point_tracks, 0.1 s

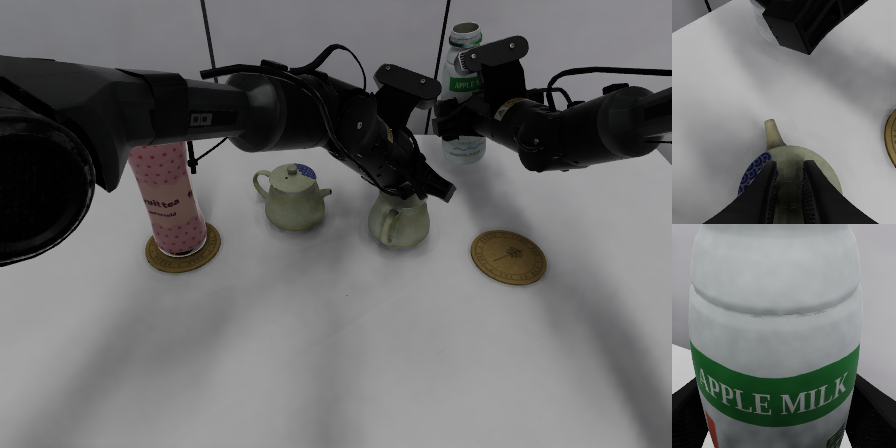R 182 -175 650, -20 -42 89, 95 -30 7, 67. L 90 -59 581, 44 16 88, 76 46 -46, 13. Camera 442, 2 -73 -68
0: (508.2, 119.6, 0.543)
1: (435.2, 109.9, 0.647)
2: (491.8, 92.8, 0.653)
10: (371.8, 148.3, 0.475)
11: (417.5, 182.9, 0.573)
12: (396.1, 172.3, 0.588)

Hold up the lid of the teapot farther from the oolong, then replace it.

0: (508.2, 119.6, 0.543)
1: (445.4, 106.7, 0.648)
2: (481.7, 95.7, 0.651)
10: (371.1, 138.3, 0.467)
11: (413.8, 172.4, 0.568)
12: (400.5, 166.0, 0.577)
